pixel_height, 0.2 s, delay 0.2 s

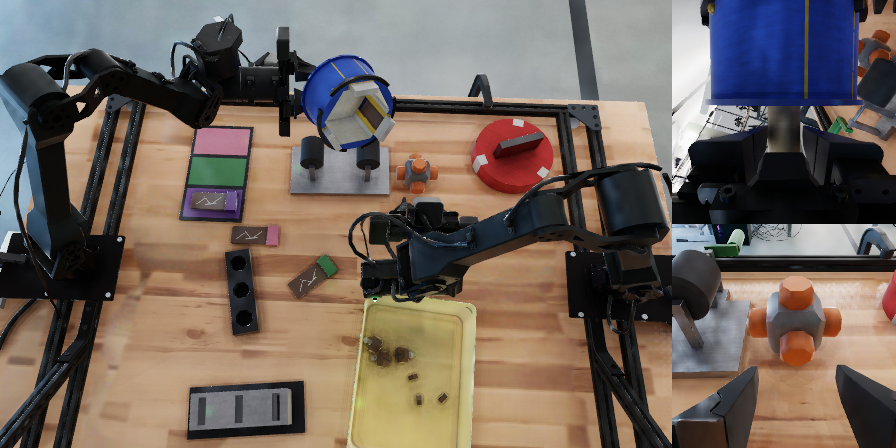R 140 807 356, 3 46 89, 100 -1 -3, 44. L -22 696 529, 99 10 4, -7 92 -40, 30. Camera 863, -1 93 37, 100 1 0

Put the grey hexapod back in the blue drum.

R419204056500500500499 L326090160526521492470
